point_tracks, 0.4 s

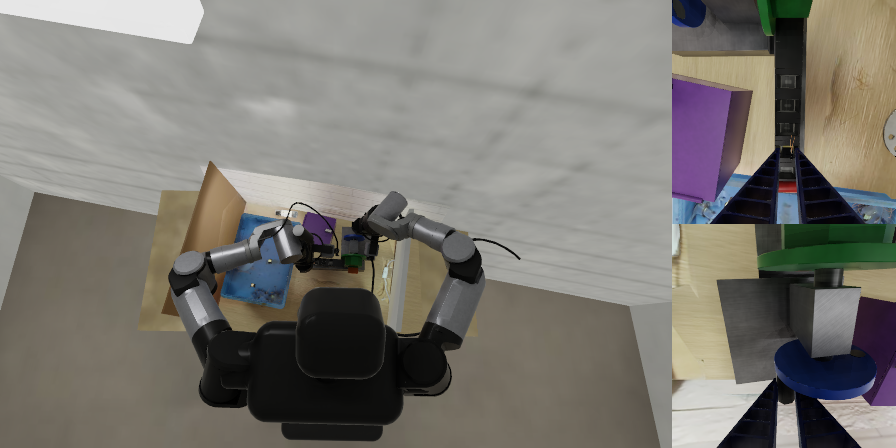R 98 31 1325, -17 29 94, -98 -9 -15, 17. L -87 129 1293, 26 29 92, -4 95 -29, 16. Camera 1362, 1 -30 -95
0: (371.0, 223.0, 1.212)
1: (367.3, 232.9, 1.328)
2: (357.6, 232.1, 1.322)
10: (300.4, 252.2, 1.182)
11: (311.7, 264.6, 1.287)
12: (312.3, 254.7, 1.298)

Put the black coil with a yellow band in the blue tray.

0: (371.1, 223.0, 1.212)
1: (365.1, 232.7, 1.326)
2: (359.9, 232.3, 1.323)
10: (298.0, 252.3, 1.182)
11: (308.3, 264.8, 1.288)
12: (309.0, 255.1, 1.299)
